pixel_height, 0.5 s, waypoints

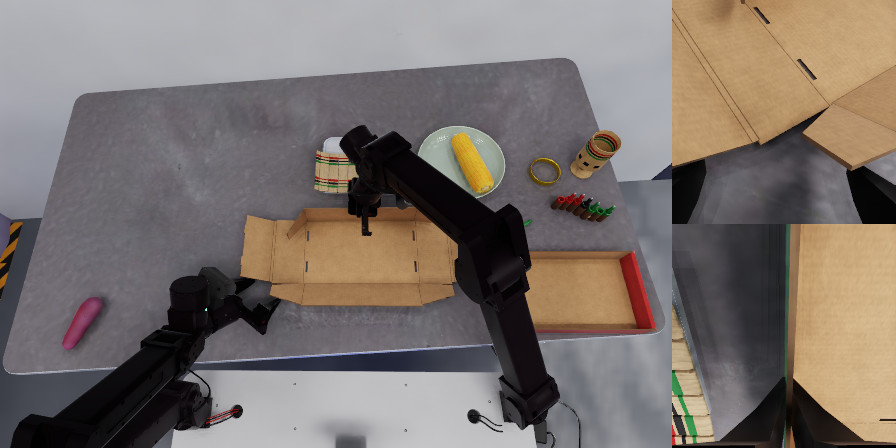R -5 821 395, -27 96 1, -2 1 -100, 2. L -200 849 224, 58 62 53, 78 -23 -59, 79. Camera 878, -5 91 41, 100 5 0

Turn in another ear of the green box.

R354211057500500500498 L270283053516493508486
